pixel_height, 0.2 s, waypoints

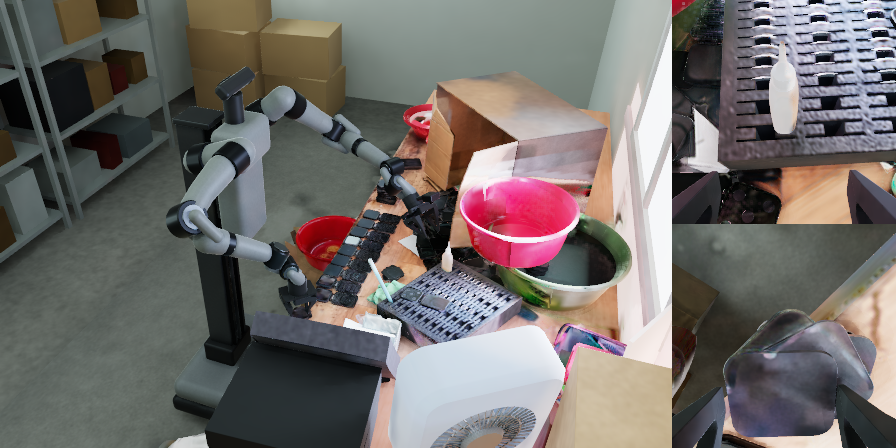R -115 1247 1343, 0 100 1, 91 0 40, 51. L 305 1100 1564, 49 64 -59, -77 0 -64, 59. Camera 1272, 0 56 83, 100 0 0

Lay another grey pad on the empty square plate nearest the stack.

R299312024500500500491 L430231172500500500501
